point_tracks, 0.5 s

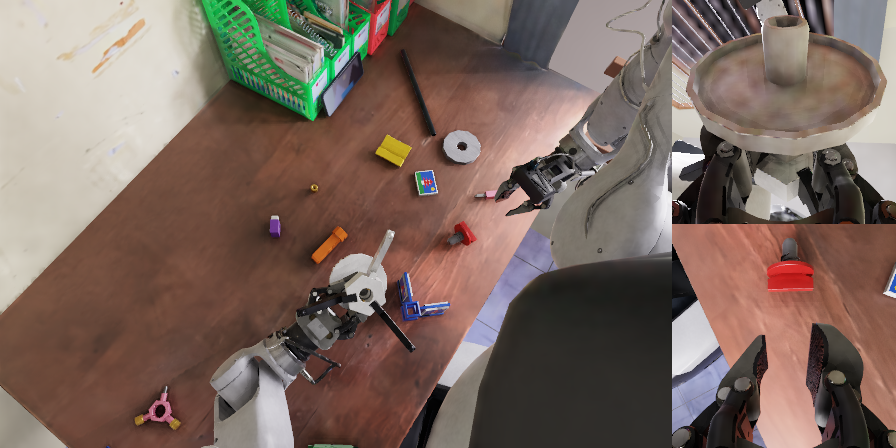R 336 -35 886, -61 58 54, -49 -81 32, 30. L 41 103 727, 76 -65 2, -65 -76 -9, 28. Camera 903, 0 -36 -93
0: (557.7, 167.4, 0.821)
1: (512.4, 216.7, 0.878)
2: (497.1, 196.7, 0.894)
10: (305.2, 335.0, 0.725)
11: (351.5, 275.7, 0.725)
12: (370.5, 297.8, 0.729)

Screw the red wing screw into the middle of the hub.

0: (552.1, 170.8, 0.827)
1: (507.4, 219.6, 0.883)
2: (492.1, 199.5, 0.899)
10: (305.3, 335.0, 0.725)
11: (357.0, 282.2, 0.726)
12: (364.9, 291.3, 0.728)
